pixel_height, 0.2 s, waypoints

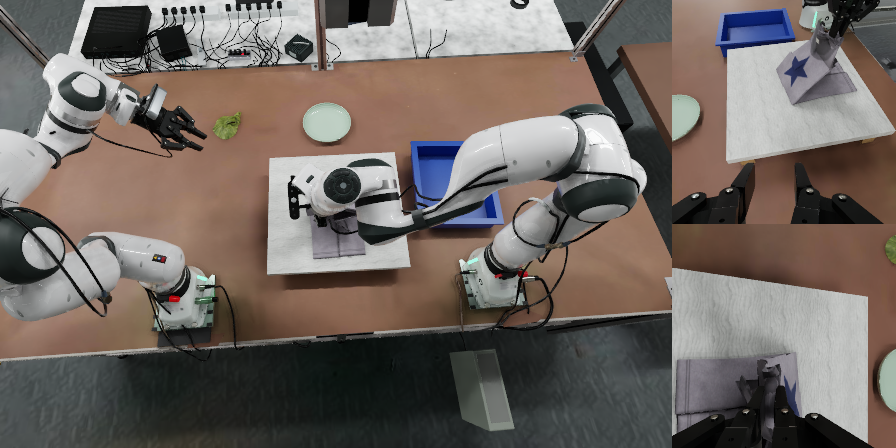R -61 904 425, -22 92 34, -9 -36 93, 12. L -397 836 599, 72 69 -10, -14 0 -99, 36. Camera 1193, 0 93 38, 100 0 0

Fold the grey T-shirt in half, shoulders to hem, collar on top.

R316218271501502503489 L200142357500500500499
